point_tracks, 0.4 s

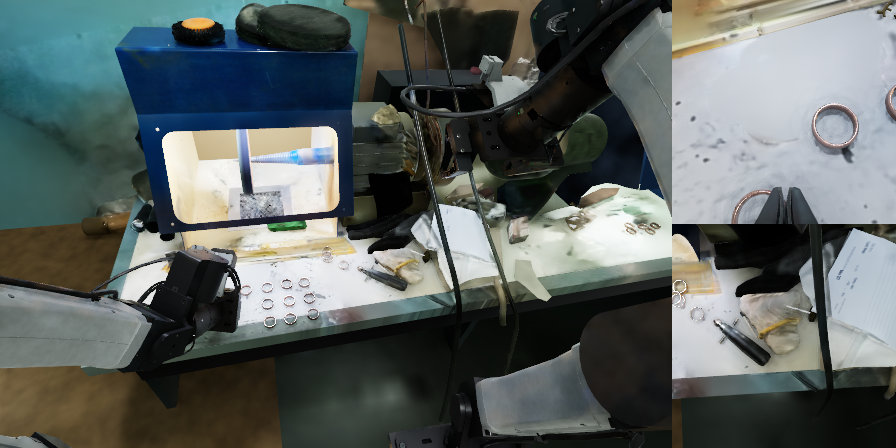R 205 -81 473, -16 32 94, 98 -5 18, 98. L -211 142 614, -1 4 100, 99 10 1, 3. Camera 569, 8 -73 -68
0: (539.0, 116.4, 0.361)
1: (440.0, 169.1, 0.462)
2: (513.7, 167.3, 0.484)
10: (197.4, 314.8, 0.495)
11: (229.9, 300.2, 0.615)
12: (217.6, 298.9, 0.614)

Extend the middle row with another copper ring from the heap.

0: (539.0, 116.5, 0.361)
1: (440.0, 169.1, 0.462)
2: (513.7, 167.3, 0.484)
10: (221.8, 318.2, 0.505)
11: (256.4, 304.4, 0.623)
12: (246.7, 301.7, 0.626)
